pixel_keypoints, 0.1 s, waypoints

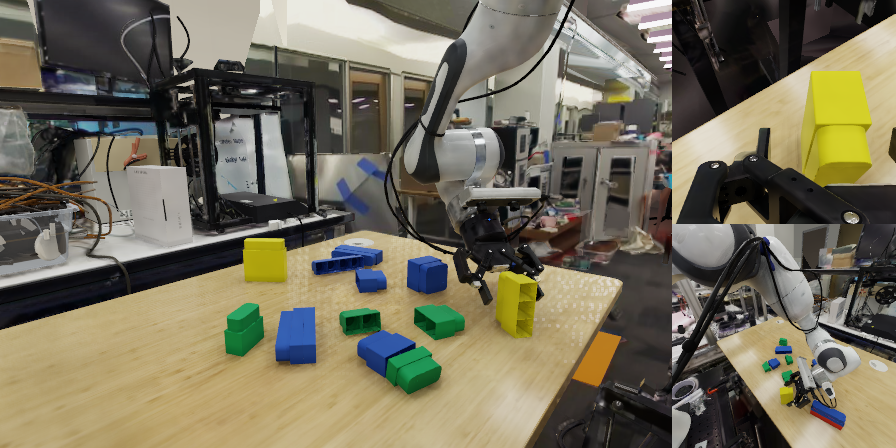R 296 127 631, 14 77 -63, -99 5 -16, 87. Camera 316, -1 -98 -21

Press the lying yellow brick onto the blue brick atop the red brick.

R648531501708611503647622498
